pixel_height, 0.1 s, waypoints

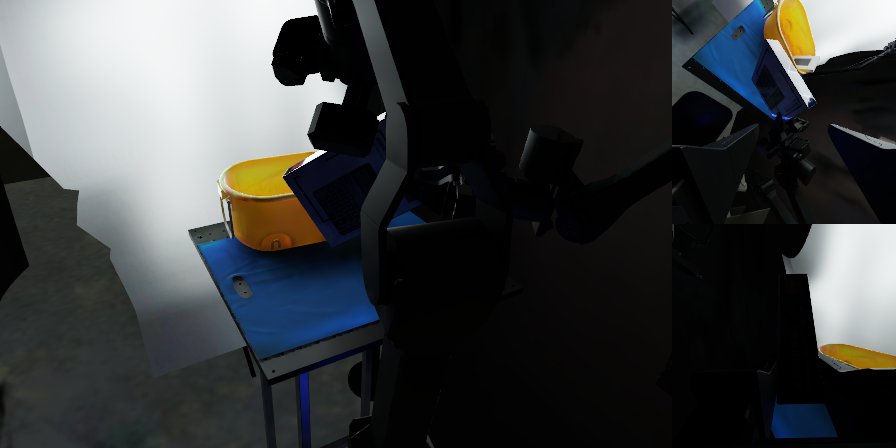R 103 303 681, -98 -10 17, 17 2 99, 27. L 38 165 585, 16 73 67, 27 -68 68, 79. Camera 556, 0 48 88, 100 0 0

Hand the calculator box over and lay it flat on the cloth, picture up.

R392195213454504493473 L369106391500500499501
